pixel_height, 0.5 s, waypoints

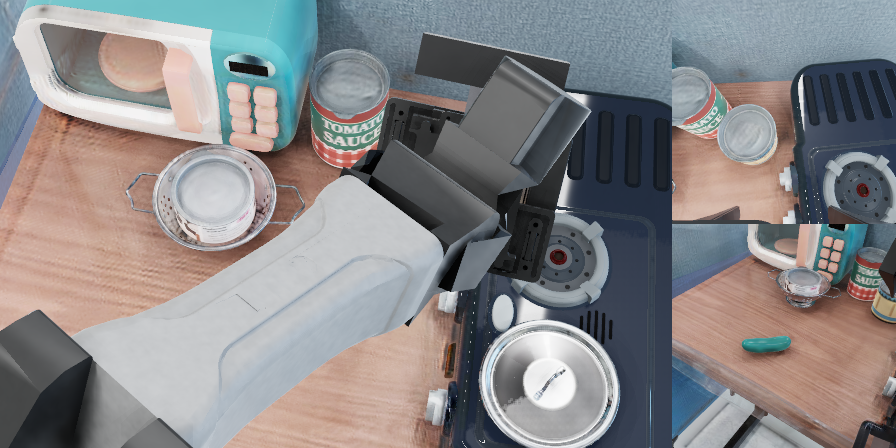R 87 704 379, 15 76 64, 97 1 -25, 74. Camera 793, 0 88 48, 100 0 0

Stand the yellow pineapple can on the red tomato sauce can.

R428191100514486490499
